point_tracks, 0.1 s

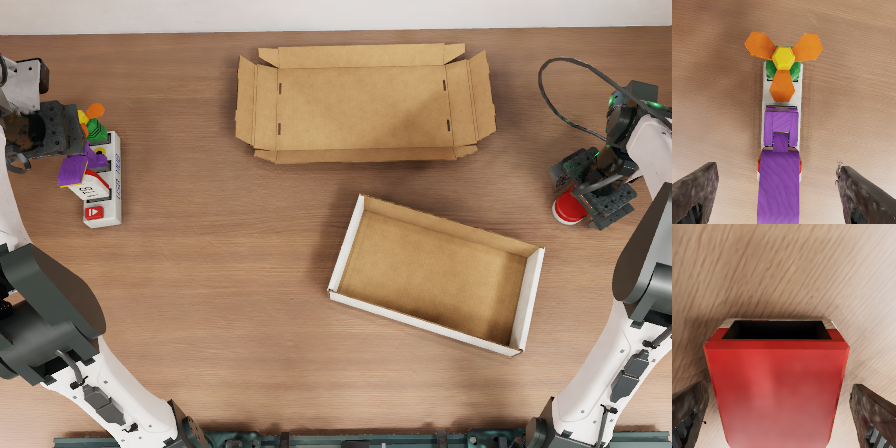R 410 -35 934, 1 37 93, 51 79 -33, 80. L -412 -123 807, -3 -1 100, 99 -15 3, 69. Camera 886, -1 -35 -94
0: (608.0, 170.9, 0.823)
1: (557.6, 181.1, 0.951)
2: (596.0, 226.9, 0.918)
10: (10.9, 126.5, 0.687)
11: (86.8, 135.7, 0.808)
12: (25.9, 144.6, 0.805)

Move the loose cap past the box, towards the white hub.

0: (606.7, 171.1, 0.824)
1: (556.4, 181.2, 0.951)
2: (594.2, 226.4, 0.919)
10: (10.9, 126.4, 0.687)
11: (86.9, 135.7, 0.808)
12: (25.8, 144.7, 0.805)
